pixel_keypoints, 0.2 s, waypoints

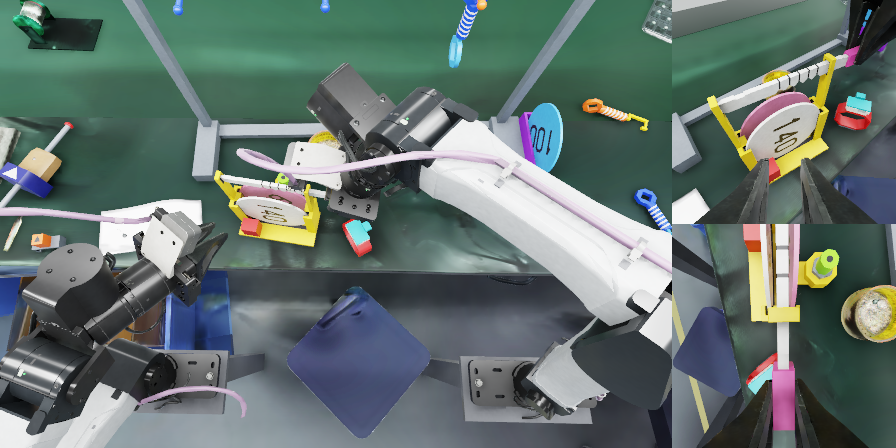R 4 -43 581, -30 20 93, 19 -95 26, 12. L -177 16 551, 58 -54 61, 77 60 -20, 20. Camera 715, -2 -30 -95

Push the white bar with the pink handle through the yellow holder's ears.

R539419495507468499509449493 L304596500387528501370505500
